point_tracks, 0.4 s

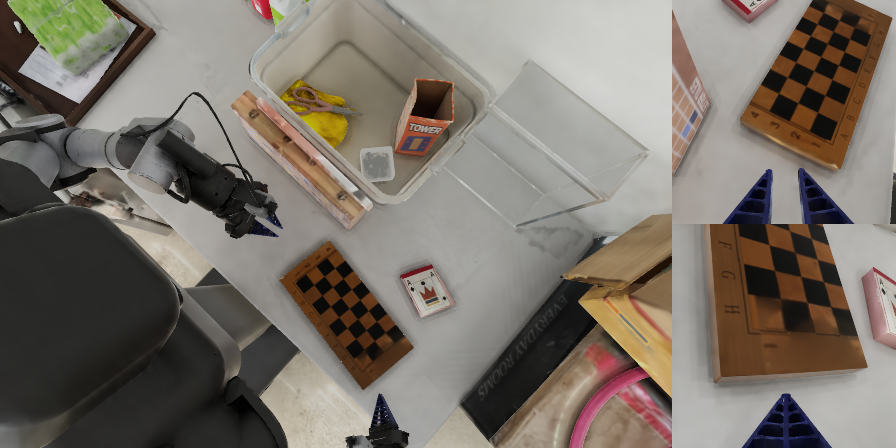R 106 416 909, -5 -75 66, 76 -46 -47, 0. L -129 14 831, 62 49 61, -42 87 -27, 19. Camera 1019, 0 -13 -99
0: (387.1, 455.7, 0.830)
1: (377.0, 399.0, 0.914)
2: (383.7, 396.9, 0.905)
10: (233.8, 201.8, 0.758)
11: (272.9, 238.4, 0.826)
12: (281.1, 222.8, 0.837)

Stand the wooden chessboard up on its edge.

0: (387.2, 455.7, 0.830)
1: (377.0, 399.0, 0.914)
2: (383.8, 396.9, 0.905)
10: (235.0, 218.4, 0.805)
11: (274.0, 250.2, 0.871)
12: (279.8, 237.9, 0.880)
